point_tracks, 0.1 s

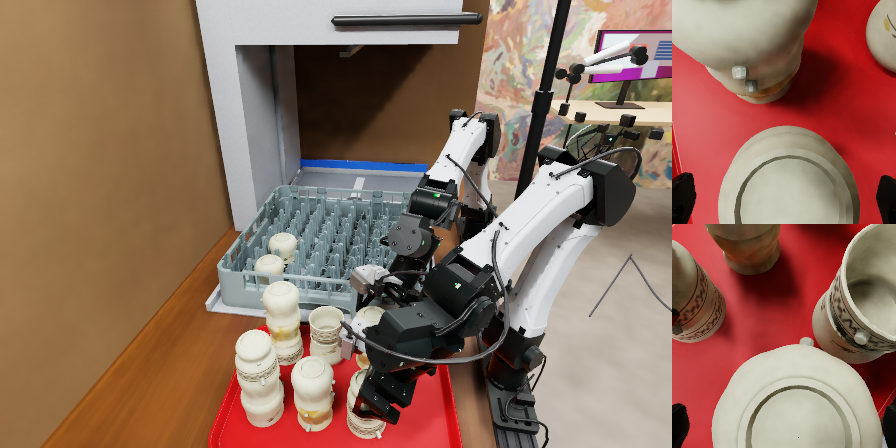R 76 184 716, -47 87 14, -54 -41 74, 93. L 53 262 609, -48 64 61, 37 -48 80, 87. Camera 624, -2 -87 -49
0: (407.9, 267.1, 0.699)
1: (395.7, 340.4, 0.674)
2: (358.7, 304.4, 0.758)
10: (414.1, 354.8, 0.537)
11: (378.5, 361.0, 0.652)
12: (358.4, 416.1, 0.567)

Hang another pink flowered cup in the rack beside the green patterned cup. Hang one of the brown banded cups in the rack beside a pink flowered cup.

0: (406.8, 266.6, 0.700)
1: (394.5, 339.9, 0.674)
2: (357.6, 303.8, 0.758)
10: (413.2, 354.8, 0.536)
11: (377.6, 361.5, 0.651)
12: (357.9, 416.4, 0.566)
